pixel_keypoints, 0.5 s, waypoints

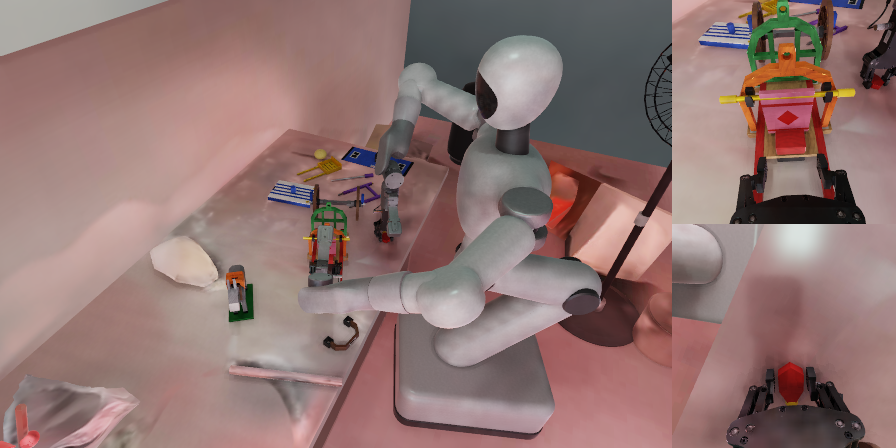R 175 46 1458, 1 79 61, -99 7 -8, 34. L -31 120 1260, 3 -19 98, 100 3 -3, 55. Camera 1016, 0 -75 -66

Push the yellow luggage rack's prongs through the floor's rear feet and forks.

R552474494557515495542516495 L488578500501560500480559500
